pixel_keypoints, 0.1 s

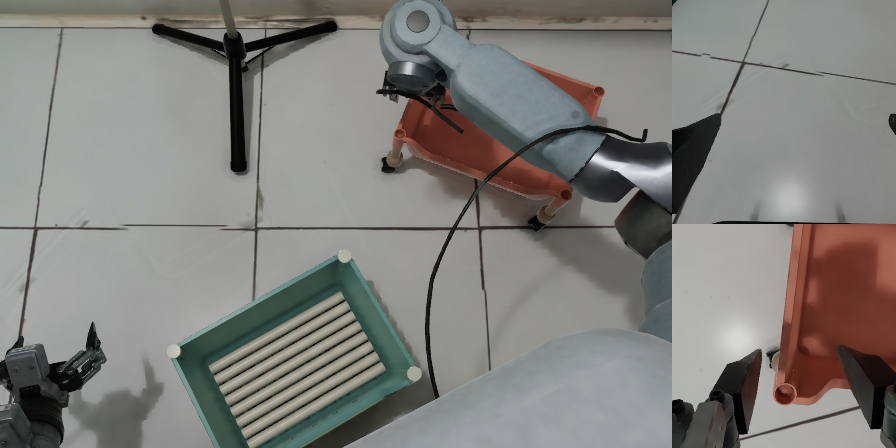R 128 -202 1104, 10 9 99, 98 18 -11, 52. L -405 154 973, -17 -58 80, 98 -20 7, 101. Camera 1197, 0 -29 -96

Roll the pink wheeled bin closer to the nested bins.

R578256512561292511600303508
